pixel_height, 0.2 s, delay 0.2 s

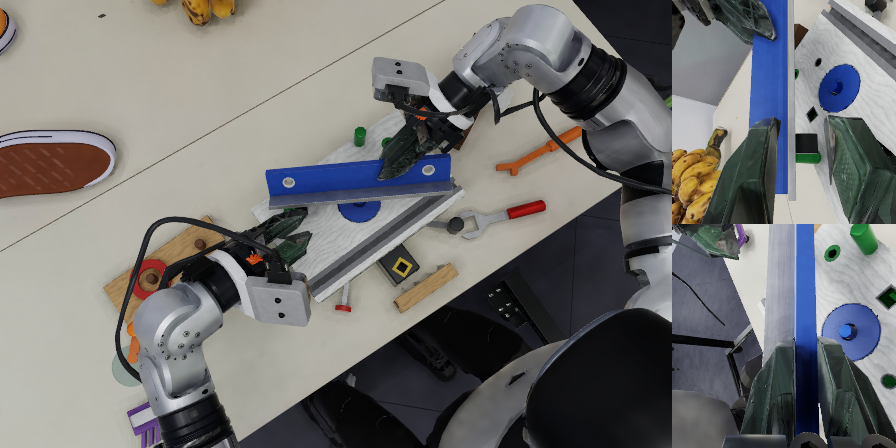R 60 600 218, -63 62 -47, -1 60 80, 10. L -32 592 149, 69 38 62, 11 79 -61, 25. Camera 771, 1 97 25, 100 -1 0

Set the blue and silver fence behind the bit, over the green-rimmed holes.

R382171177500498502490 L303226179500500500499
